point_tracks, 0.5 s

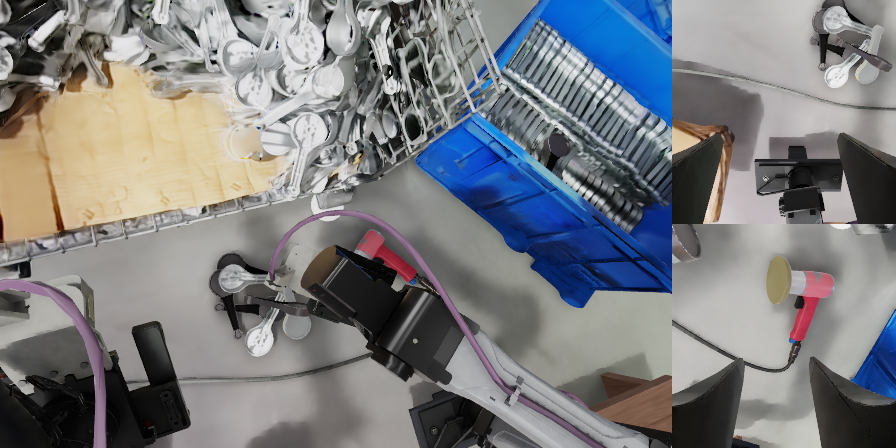R 35 98 646, -28 -14 95, 41 -91 -2, 48. L -215 159 400, -30 -28 91, 94 -24 23, 87. Camera 873, 19 -18 -97
0: (388.4, 311.7, 0.531)
1: (349.4, 305.3, 0.646)
2: (366.9, 266.0, 0.645)
10: (83.8, 494.2, 0.290)
11: (173.2, 368.8, 0.413)
12: (56.4, 404.8, 0.388)

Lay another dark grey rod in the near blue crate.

0: (337.3, 328.3, 0.578)
1: (310.9, 324.8, 0.692)
2: (321.1, 285.9, 0.692)
10: (83.8, 494.3, 0.290)
11: (173.2, 368.8, 0.412)
12: (56.4, 404.8, 0.387)
